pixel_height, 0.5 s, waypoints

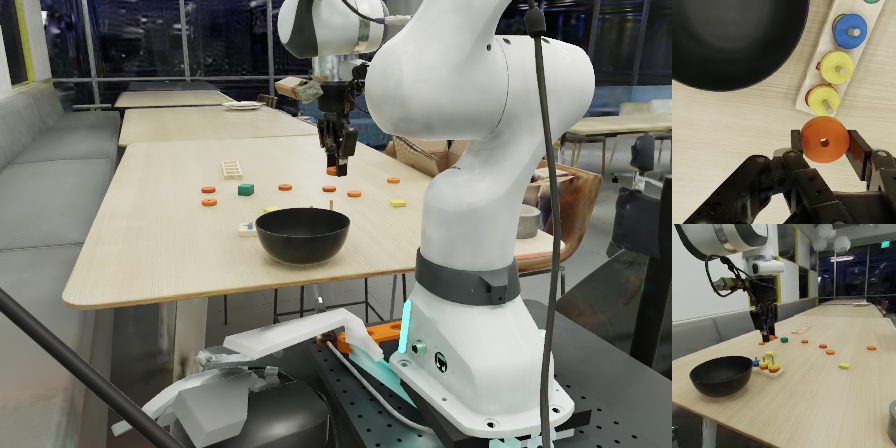R 3 223 1042, 1 100 4, -43 -3 90, 36. Camera 359, 0 31 95, 100 0 0

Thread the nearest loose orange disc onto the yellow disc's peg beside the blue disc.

R318172126497516501464
